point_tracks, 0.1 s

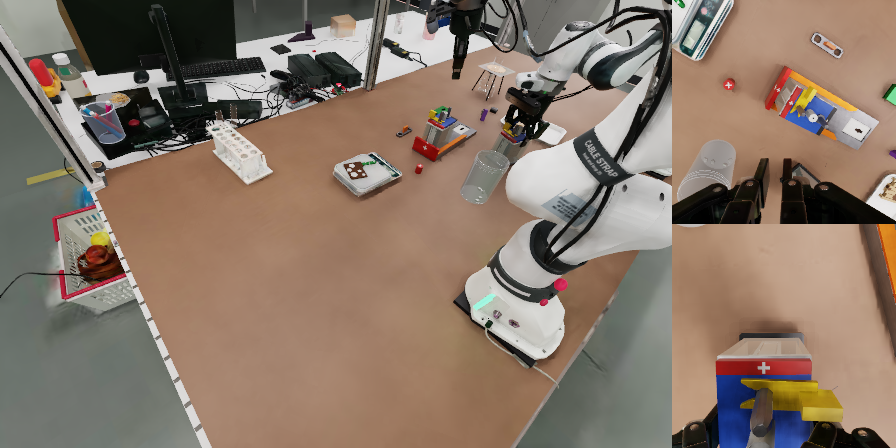R 625 -295 1091, -9 67 74, -43 -70 57, 67. L 347 -436 902, 14 57 81, 25 -81 53, 16. Camera 672, 8 -66 -75
0: (534.6, 106.9, 1.002)
1: (525.0, 146.2, 1.066)
2: (506.0, 132.7, 1.116)
10: (464.5, 27.8, 0.805)
11: (456.8, 69.3, 0.911)
12: (456.2, 76.1, 0.892)

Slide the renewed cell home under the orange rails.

0: (527.7, 91.0, 1.003)
1: (514.7, 128.2, 1.079)
2: (503.8, 121.3, 1.105)
10: (464.5, 27.9, 0.805)
11: (456.8, 69.4, 0.911)
12: (456.2, 76.3, 0.892)
